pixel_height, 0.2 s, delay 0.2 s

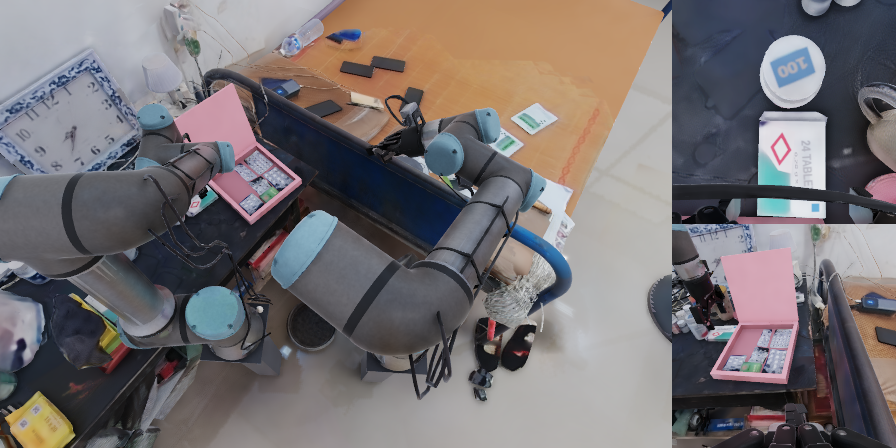R 108 776 629, -70 65 30, 52 18 83, 1. L -425 977 637, 0 100 0, -72 0 70, 88. Camera 1042, 1 88 47, 100 -2 0

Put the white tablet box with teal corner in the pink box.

R372151267500500500499 L196190057499500500501
